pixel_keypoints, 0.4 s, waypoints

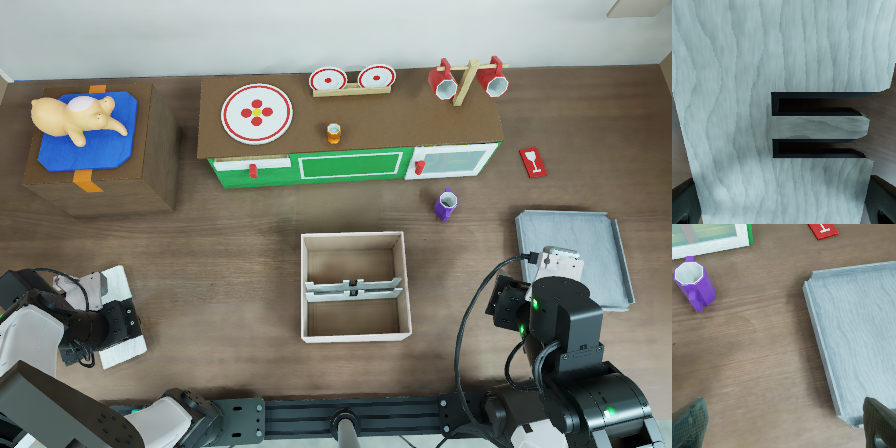R 296 91 634, 21 -41 89, 97 21 -13, 70. L -399 197 732, -6 29 95, 91 -37 17, 77. Camera 791, 0 -35 -94

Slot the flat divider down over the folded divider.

R698619390643552417697562424 L245656472306636478253652485
